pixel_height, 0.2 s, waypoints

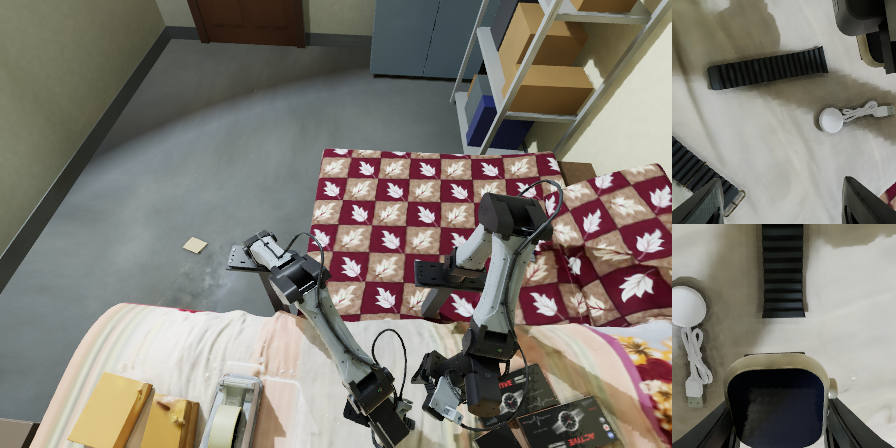R 63 932 93, 1 100 3, -34 3 -94, 44. L 213 884 117, -45 87 -18, -81 -32 49, 58. Camera 1025, 0 84 55, 100 0 0

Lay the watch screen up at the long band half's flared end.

R358400076503498505486 L438393125525455476497
